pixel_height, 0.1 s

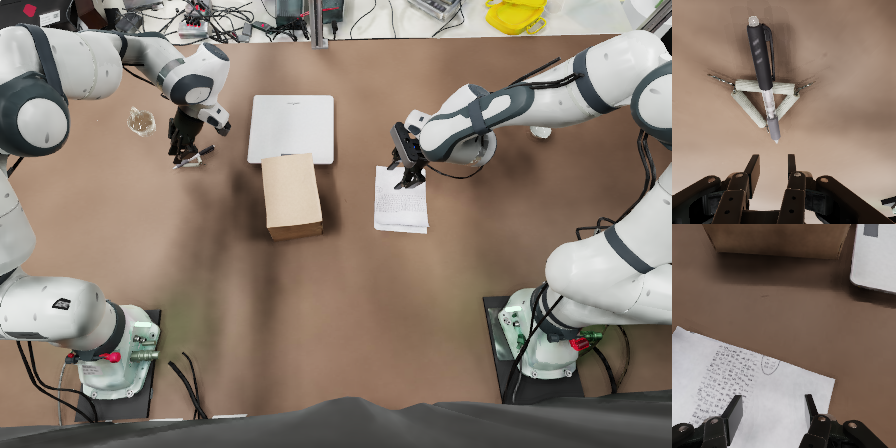R 176 1000 565, -44 89 -11, -26 -1 96, 61. L -464 976 622, -52 78 -34, 54 0 -84, 31. Camera 1039, 0 92 39, 100 -1 0

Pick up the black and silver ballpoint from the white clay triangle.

R395177040500500500499 L177160043500495500501
